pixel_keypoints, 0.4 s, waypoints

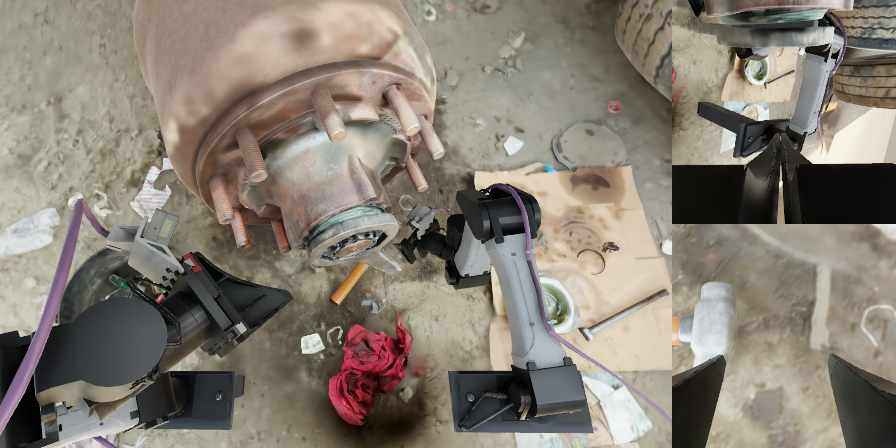R 191 29 1000, -68 -36 64, 62 -75 23, 77. L -67 83 416, 58 -40 71, 52 -49 -70, 0. Camera 1060, -7 -34 -94

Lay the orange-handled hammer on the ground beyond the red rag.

done
